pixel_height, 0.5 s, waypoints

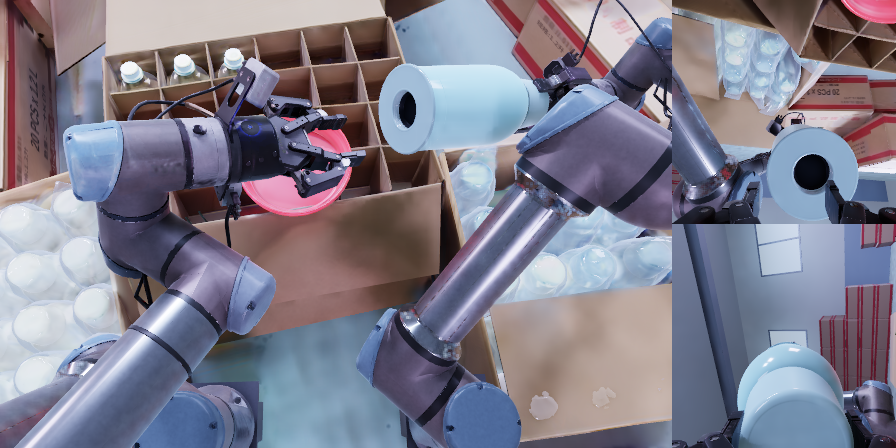R 316 647 472, -87 -37 -32, -35 93 -13, 80. L 20 523 324, 85 39 34, -38 3 92, 55. Camera 1291, 1 93 36, 100 -1 0

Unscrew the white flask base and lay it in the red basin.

R519104644500500500472 L356138774504506499501
